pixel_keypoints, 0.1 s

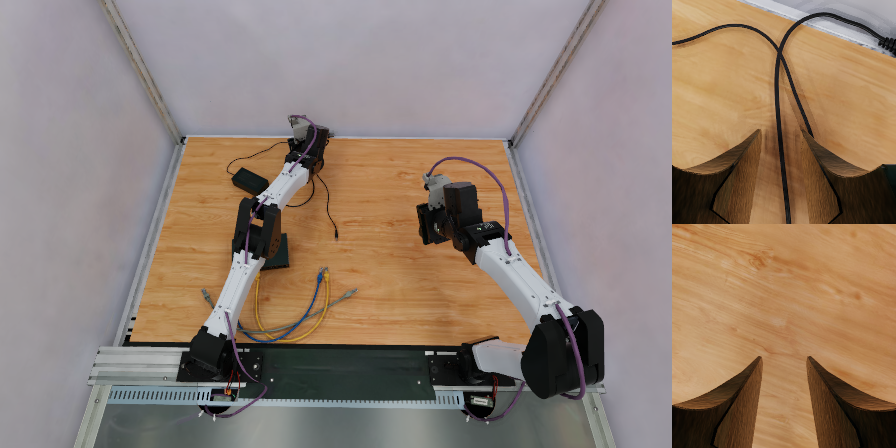R 236 12 951, -23 -20 95, 94 -29 17, 35. L -116 -224 1218, -32 -43 85, 93 -30 20, 30. Camera 963, 0 -51 -86

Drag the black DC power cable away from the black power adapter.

R615523500582510501599503499 L474419513469402512458407514
